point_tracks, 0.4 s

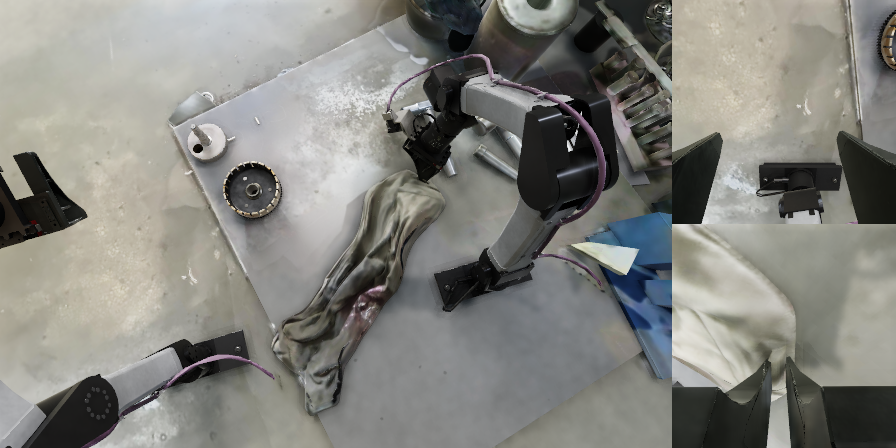R 209 -114 801, -34 46 82, 48 -66 58, 10. L -423 -7 484, -13 -26 96, 96 -28 5, 87. Camera 784, 0 -18 -98
0: (453.7, 144.1, 0.703)
1: (420.3, 180.4, 0.793)
2: (424.3, 173.3, 0.810)
10: (-29.6, 246.2, 0.370)
11: (83.0, 209.2, 0.487)
12: (9.9, 229.9, 0.482)

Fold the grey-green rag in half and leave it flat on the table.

0: (457.2, 140.9, 0.680)
1: (423.4, 177.4, 0.773)
2: (426.2, 172.4, 0.784)
10: (-29.6, 246.2, 0.370)
11: (83.0, 209.1, 0.487)
12: (9.8, 229.9, 0.482)
